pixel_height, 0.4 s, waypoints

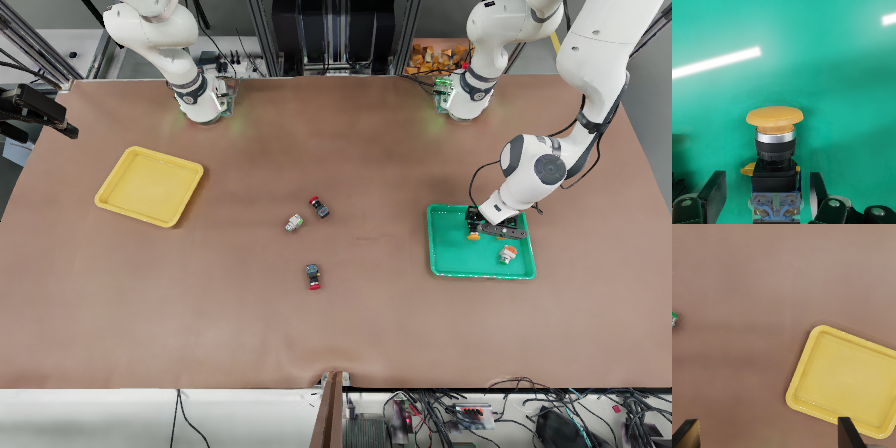R -511 403 312, 3 100 9, -100 3 -7, 84. L 465 895 320, 1 100 -1, -98 2 21, 54. Camera 939, -2 94 34, 100 2 0

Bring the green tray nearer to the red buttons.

L504215140502491501501
